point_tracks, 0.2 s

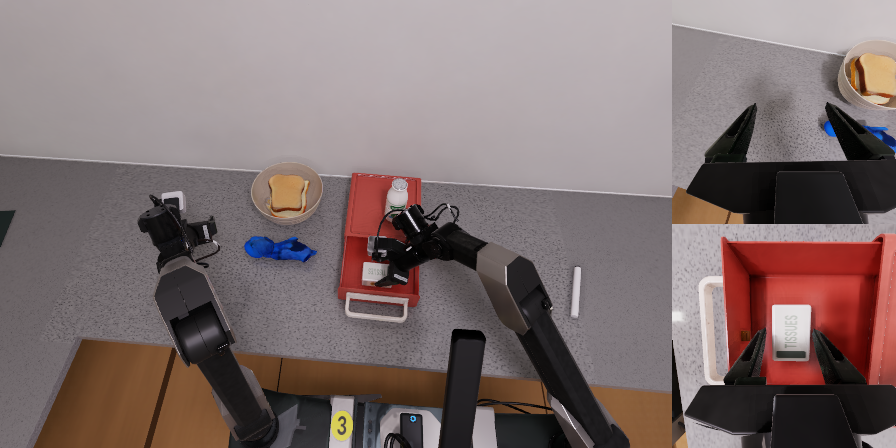R 111 118 1041, -55 40 73, 11 -83 54, 61. L -338 -2 969, -15 -38 91, 98 -15 10, 94. Camera 1002, -1 -53 -85
0: (413.6, 254.4, 0.954)
1: (379.5, 285.8, 1.019)
2: (381.2, 256.9, 1.063)
10: (180.7, 244.9, 0.860)
11: (215.4, 219.3, 0.975)
12: (165.4, 226.8, 0.964)

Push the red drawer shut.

0: (416.3, 250.3, 0.914)
1: (379.8, 281.5, 0.982)
2: (384.3, 252.9, 1.026)
10: (180.9, 244.8, 0.860)
11: (215.7, 219.2, 0.975)
12: (165.5, 226.8, 0.964)
